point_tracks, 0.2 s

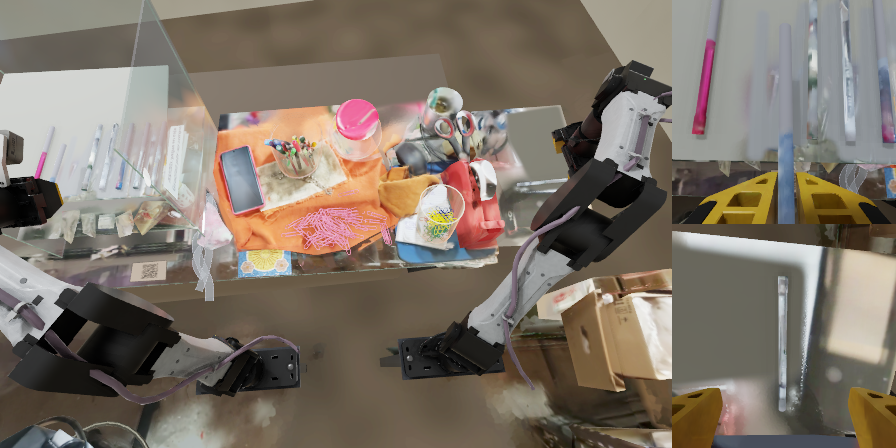R 515 -133 778, 22 31 93, 12 93 -34, 70. L -463 -48 561, -3 -27 96, 99 -10 0, 8. Camera 798, -1 -38 -93
0: (593.0, 134.6, 0.667)
1: (561.1, 146.7, 0.793)
2: (575.2, 182.1, 0.763)
10: (-25.9, 211.8, 0.445)
11: (55.2, 193.1, 0.561)
12: (37.8, 194.9, 0.561)

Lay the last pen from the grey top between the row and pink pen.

0: (593.6, 138.6, 0.677)
1: (563.1, 151.9, 0.803)
2: (577.3, 186.5, 0.769)
10: (-33.8, 203.9, 0.441)
11: (45.9, 184.0, 0.555)
12: (33.1, 184.8, 0.555)
